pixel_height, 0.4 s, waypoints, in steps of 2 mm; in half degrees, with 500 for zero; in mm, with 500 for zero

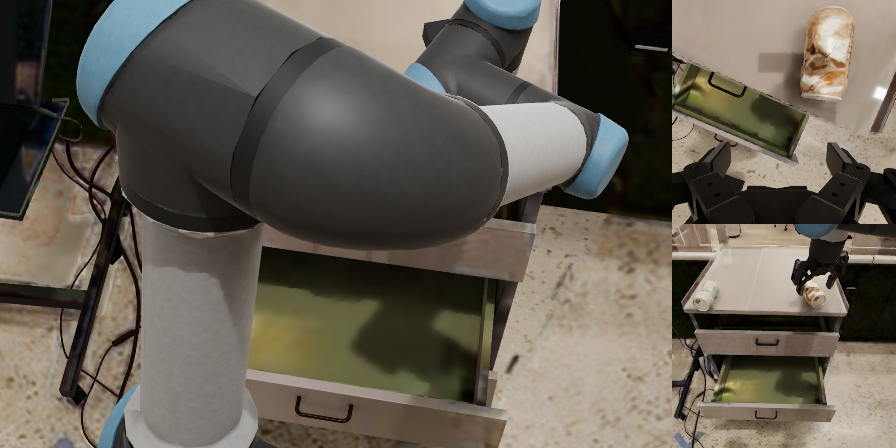R 159 878 787, -3 98 19, 97 -2 23, 84. Camera 1764, 0 80 60, 100 0 0

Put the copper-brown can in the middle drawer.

R489081446501509502501
